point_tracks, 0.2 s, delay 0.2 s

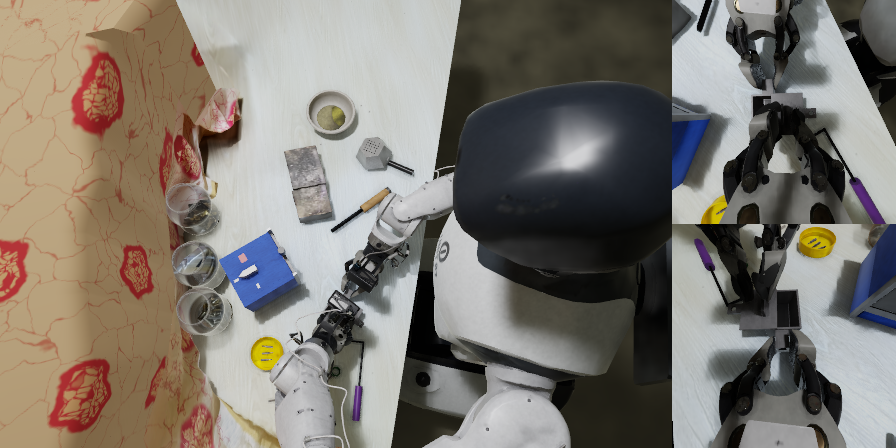R 33 175 1177, -51 81 28, -81 -56 16, 19. L 24 227 1129, 41 -36 84, 81 56 -16, 13. Camera 1206, 0 -27 -96
0: (373.7, 255.0, 1.143)
1: (355.2, 296.5, 1.174)
2: (342.8, 287.6, 1.180)
10: (324.7, 344.1, 1.028)
11: (351.1, 320.0, 1.127)
12: (340.2, 312.0, 1.132)

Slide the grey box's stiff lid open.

0: (373.7, 255.0, 1.143)
1: (352.1, 294.3, 1.176)
2: (345.7, 289.7, 1.179)
10: (328.8, 346.7, 1.027)
11: (354.9, 322.3, 1.125)
12: (344.4, 314.7, 1.130)
